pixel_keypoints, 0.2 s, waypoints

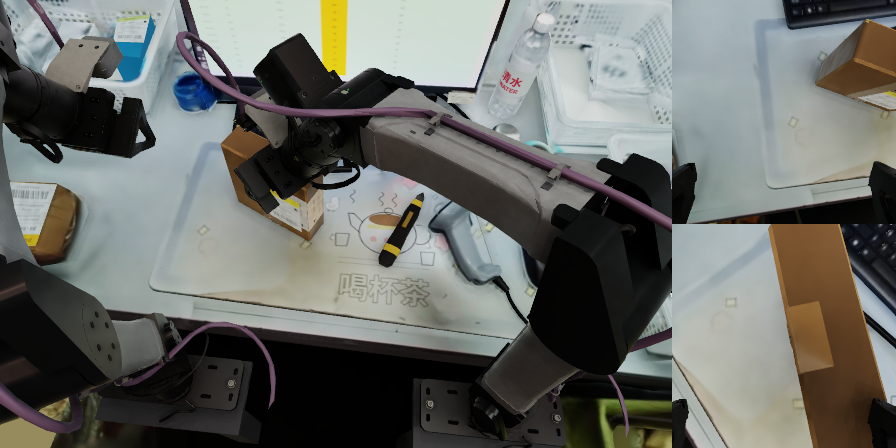R -83 -71 631, -45 15 88, 68 -58 45, 90. L -283 -113 565, 16 7 98, 97 15 -17, 90. Camera 709, 2 -50 -87

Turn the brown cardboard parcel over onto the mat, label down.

R476373506418455506468385504 L198324489310377503228359484
